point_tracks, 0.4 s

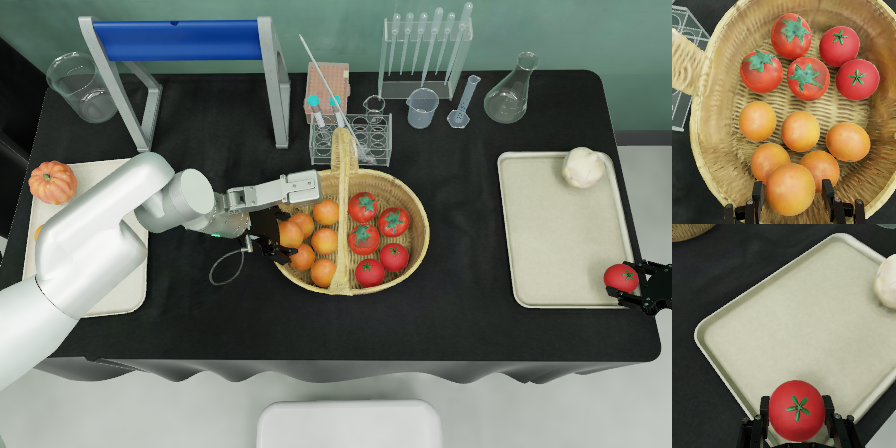R 481 94 815, -53 -17 83, 65 -72 26, 49. L -85 16 820, 46 17 87, 23 92 -30, 57. Camera 857, -2 -35 -93
0: (708.4, 302.3, 0.715)
1: (614.4, 296.0, 0.806)
2: (634.8, 265.0, 0.824)
10: (240.5, 220.7, 0.715)
11: (290.2, 255.1, 0.808)
12: (281.0, 212.4, 0.832)

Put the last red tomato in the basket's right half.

0: (701.2, 285.3, 0.661)
1: (607.5, 270.2, 0.755)
2: (616.2, 256.7, 0.763)
10: (220.2, 219.7, 0.691)
11: (281.8, 248.6, 0.780)
12: (268.1, 205.4, 0.804)
